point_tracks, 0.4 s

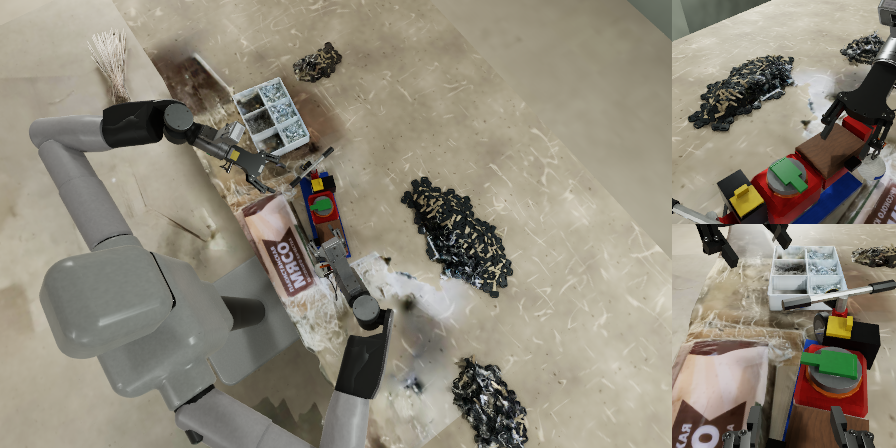R -40 30 907, -44 -67 60, 88 -45 14, 54. L -162 -125 884, 79 41 45, -34 91 -23, 69. Camera 1046, 1 -24 -97
0: (341.0, 267.6, 0.835)
1: (309.5, 240.8, 0.901)
2: (333.3, 228.7, 0.912)
10: (234.0, 154.5, 0.829)
11: (269.2, 192.0, 0.873)
12: (282.0, 162.9, 0.894)

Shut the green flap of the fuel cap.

0: (351.6, 314.4, 0.803)
1: (317.4, 281.4, 0.867)
2: (348.6, 267.8, 0.878)
10: (234.1, 154.6, 0.829)
11: (269.1, 192.3, 0.873)
12: (282.1, 162.8, 0.894)
